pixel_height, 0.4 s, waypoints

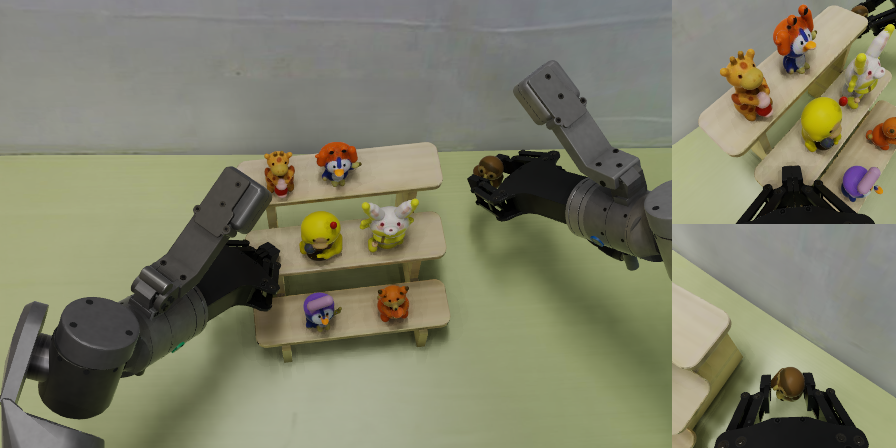R 162 802 470, -49 64 60, 77 -2 64, 30. L -65 797 376, 48 61 63, 79 1 -61, 0. Camera 905, 0 89 46, 100 0 0

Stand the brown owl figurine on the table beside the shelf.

R483210033498510501470 L269259102498500501500
